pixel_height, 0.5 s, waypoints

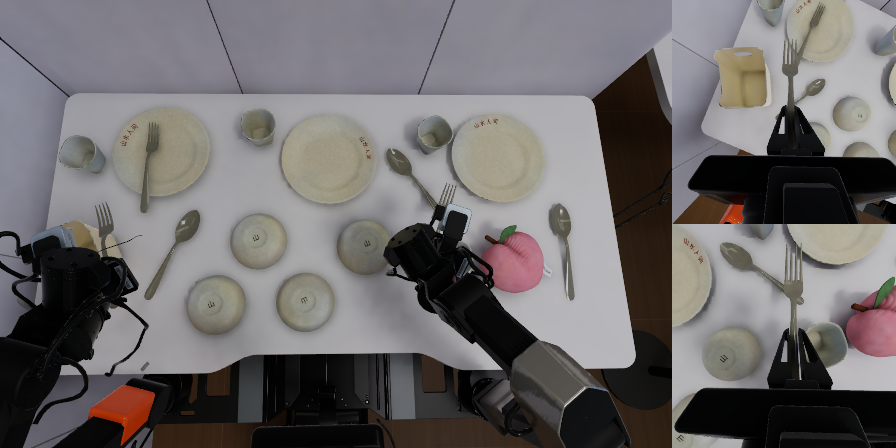R 205 753 148, 23 78 58, 94 -3 -34, 10. L -345 656 86, -23 80 55, 92 0 39, 11. Camera 850, 2 97 23, 100 -2 0

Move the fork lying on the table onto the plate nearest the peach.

R476198099500480504490 L223211161512522505489
